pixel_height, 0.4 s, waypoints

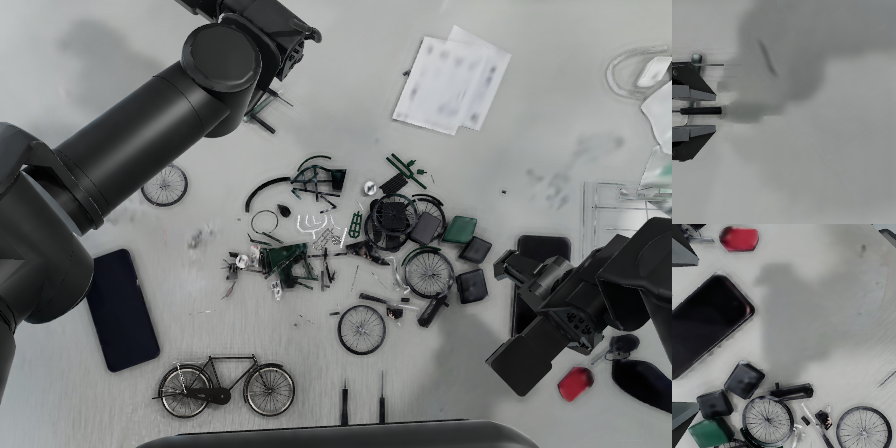R 283 764 59, 0 100 0, -69 0 72, 106. L -76 809 390, -8 98 17, 60 -9 80, 22. Camera 854, 4 98 21, 100 -4 0

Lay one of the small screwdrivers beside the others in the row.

R532305089500500500500 L262083021500498500501
